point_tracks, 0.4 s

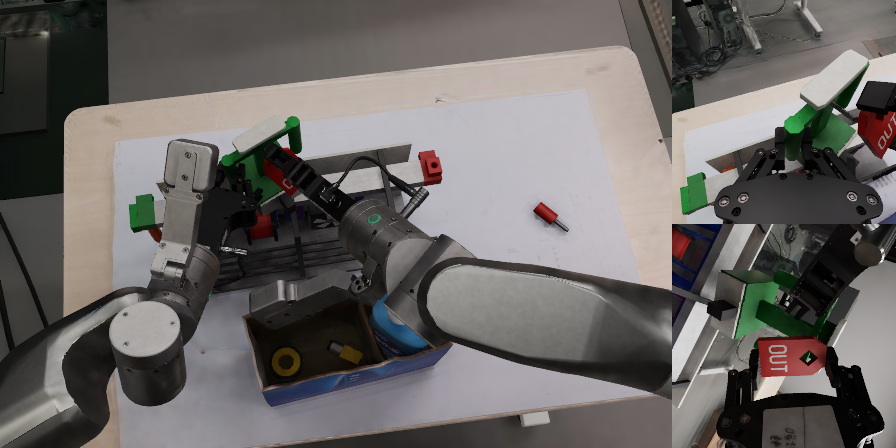R -47 -57 775, -53 -43 73, -55 -48 -68, 56. L -120 -56 805, 17 -68 72, 98 17 -7, 14. Camera 1030, 0 -36 -93
0: (353.4, 218.5, 0.688)
1: (312.6, 189.9, 0.801)
2: (271.4, 152.5, 0.749)
10: (197.6, 249.4, 0.719)
11: (244.7, 177.3, 0.804)
12: (215.6, 172.3, 0.806)

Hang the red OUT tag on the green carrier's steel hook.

0: (348.0, 217.7, 0.702)
1: (298.7, 180.9, 0.802)
2: (279.7, 163.7, 0.778)
10: (197.4, 249.4, 0.719)
11: (238.5, 176.2, 0.804)
12: (221.3, 173.3, 0.806)
